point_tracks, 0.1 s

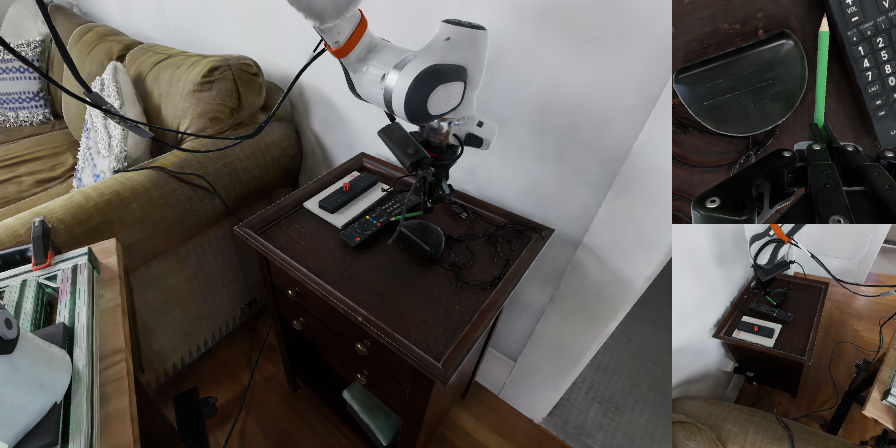R 192 -34 765, 3 77 64, -28 -61 74, 5. Camera 522, -3 -76 -64
0: (436.0, 157.3, 0.689)
1: (430.5, 211.5, 0.756)
2: (424.9, 204.5, 0.775)

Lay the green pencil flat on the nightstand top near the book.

0: (433.1, 152.5, 0.679)
1: (427.1, 207.0, 0.749)
2: (422.7, 201.4, 0.764)
